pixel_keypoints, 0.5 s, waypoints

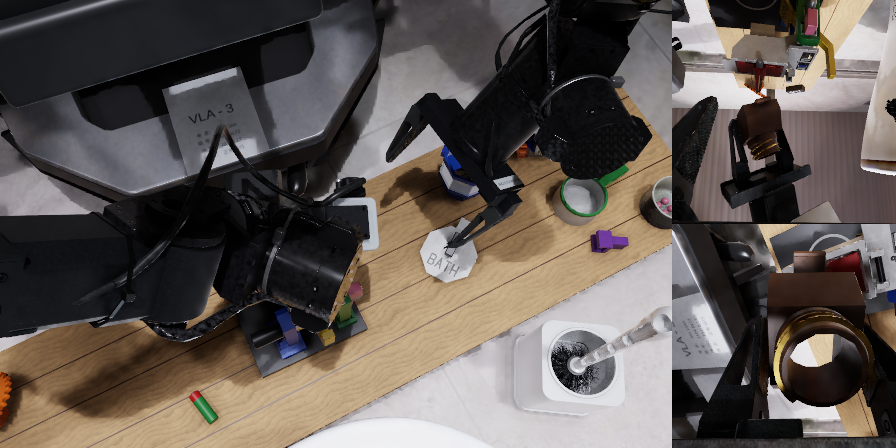R -55 11 614, 15 4 99, 8 100 -5, 43. L 87 -29 614, -51 58 63, 53 79 -30, 101. Camera 912, 0 -35 -94

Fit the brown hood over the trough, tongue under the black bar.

R430496500453499500442526504 L676325500629534499554381501
